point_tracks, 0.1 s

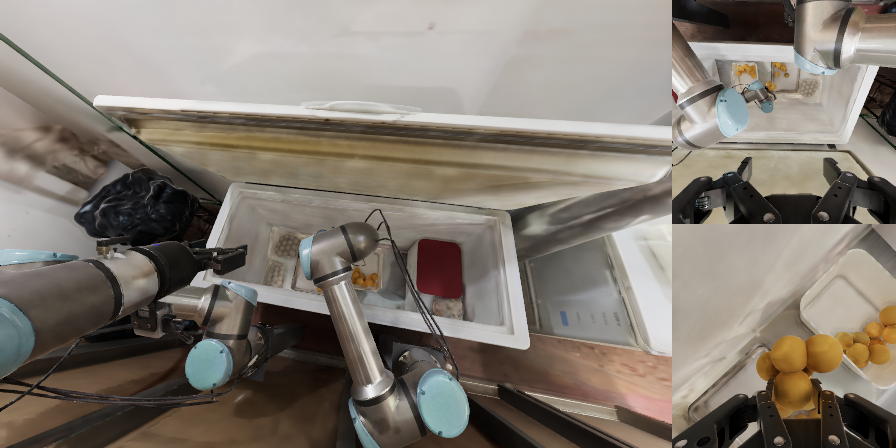R -18 170 1276, 14 36 92, 60 71 -37, 47. L -229 47 436, 14 -13 98, -99 -10 13, 87. Camera 1448, -8 -37 -92
0: (329.6, 246.9, 1.165)
1: (329.7, 248.0, 1.288)
2: (336.3, 256.3, 1.263)
10: (173.2, 265.1, 0.318)
11: (201.9, 243.7, 0.443)
12: (249.5, 249.8, 0.429)

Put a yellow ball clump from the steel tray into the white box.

0: (338.3, 247.9, 1.160)
1: (339.8, 250.5, 1.277)
2: (340.6, 254.7, 1.268)
